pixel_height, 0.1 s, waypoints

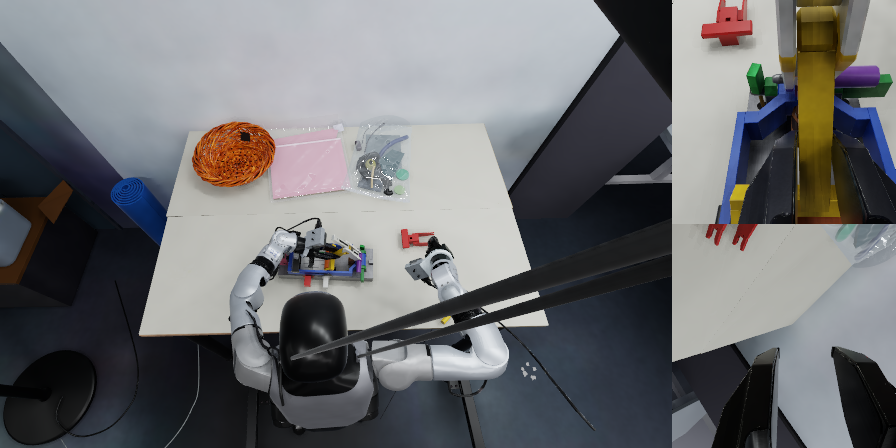R 261 874 430, 13 57 81, -63 -58 52, 25. L -13 951 434, 92 40 -5, -6 0 -100, 14. Camera 1046, -1 87 49, 100 2 0

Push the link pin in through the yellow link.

R436243172500499500501 L335253093500498499496
